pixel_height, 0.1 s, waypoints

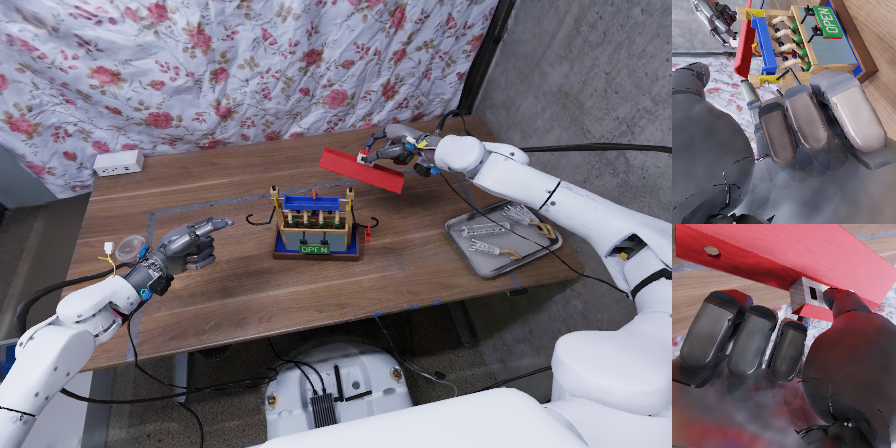R 78 617 634, -73 68 -2, -20 -24 -95, 16, tips -42 -143 234, -44 -172 239, -20 -140 138, -1 -142 133, 16 -150 128. L -235 595 404, 99 -8 14, -3 78 63, 33, tips -86 140 213, -85 186 218, -43 153 124, -25 150 119, -9 162 112. Camera 878, 0 83 57, 100 0 0

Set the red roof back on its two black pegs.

R358147309506493497484t500500500m500500500r500500500 L228225285501500500502t500500500i500499500
